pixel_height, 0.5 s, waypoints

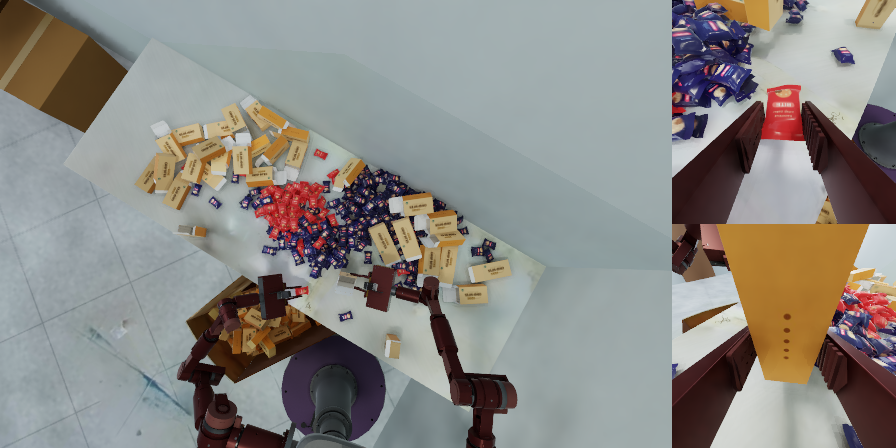R 64 1337 -82, -92 34 21, 19 -9 98, 40. L -154 1373 -129, 79 61 9, 12 -1 -99, 29. Camera 1441, 0 99 11, 100 0 0

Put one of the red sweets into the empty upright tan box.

R353287057490487508498 L298292068500500500496
